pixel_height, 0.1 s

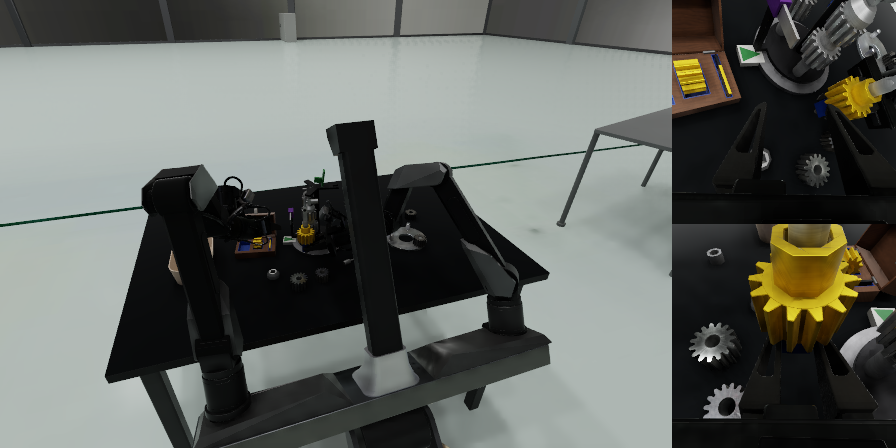R -85 603 846, -95 30 -2, -3 -2 100, 22. L -185 540 836, 48 51 72, 87 -41 -29, 47. Camera 680, 0 53 85, 100 0 0

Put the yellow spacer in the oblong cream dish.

R307246077500500500478 L272230144511512505499
